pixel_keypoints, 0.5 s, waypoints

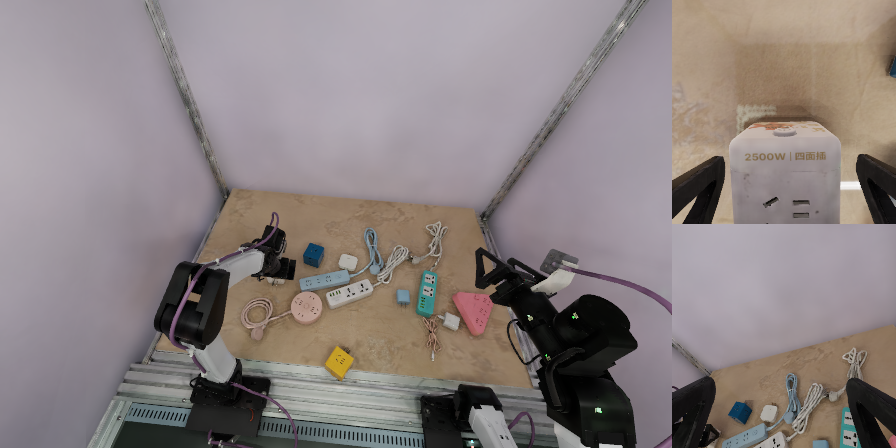R 325 71 536, -11 -69 72, 89 26 38, 88. L -205 165 932, 0 33 94, 100 8 -2, 88. Camera 871, 3 -64 -77

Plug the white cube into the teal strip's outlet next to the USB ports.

L434561500451571501433569500
